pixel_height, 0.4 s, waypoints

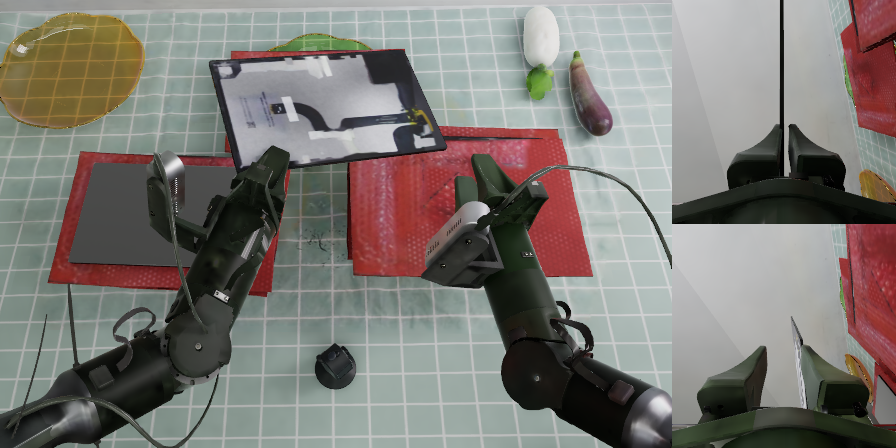R 135 556 334, -18 7 98, -34 93 -13, 32. L -74 531 339, 29 13 95, -24 97 -6, 5. Camera 813, -2 89 45, 100 2 0

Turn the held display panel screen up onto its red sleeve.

R470182253507503490499 L369153281499500502495
